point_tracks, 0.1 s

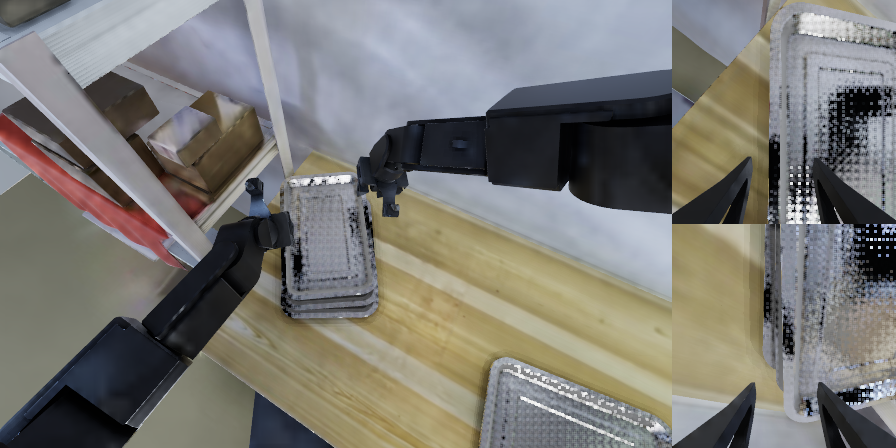R 78 -74 698, -25 40 88, -96 -3 -26, 47. L -122 11 660, 18 -8 98, 97 -17 -19, 47. Base. Camera 647, -1 -50 -87
0: (390.3, 162.9, 0.592)
1: (382.5, 193.3, 0.707)
2: (355.6, 191.7, 0.689)
10: (256.6, 235.1, 0.543)
11: (295.0, 226.3, 0.654)
12: (266.7, 231.3, 0.667)
base: (0.000, 0.000, 0.000)

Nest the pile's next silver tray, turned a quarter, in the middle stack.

0: (389.8, 163.5, 0.596)
1: (382.1, 193.4, 0.711)
2: (355.2, 191.8, 0.693)
10: (256.9, 236.0, 0.547)
11: (295.0, 227.1, 0.658)
12: (266.7, 232.1, 0.671)
